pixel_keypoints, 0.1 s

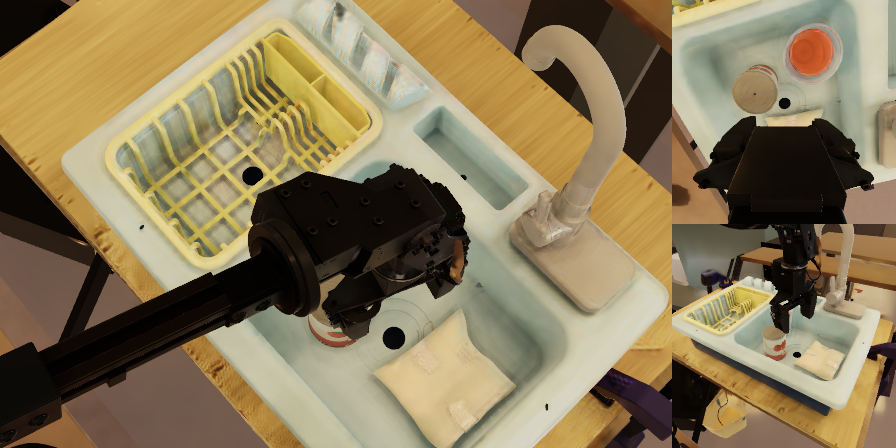R 40 50 645, 2 36 93, 89 -43 15, 51. Camera 733, 0 -37 -93

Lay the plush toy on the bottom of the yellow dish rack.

R649580504583712498666613507
